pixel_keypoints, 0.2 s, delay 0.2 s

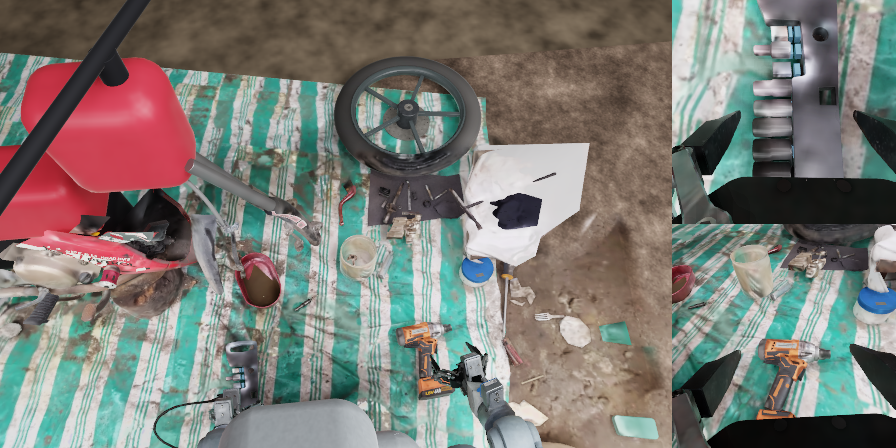R 292 326 1245, -25 -41 87, 95 -29 14, 101. L -272 507 1359, -5 0 100, 99 -10 5, 101. Camera 1485, -2 -44 -90

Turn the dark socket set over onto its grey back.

L400791507427762506385770506
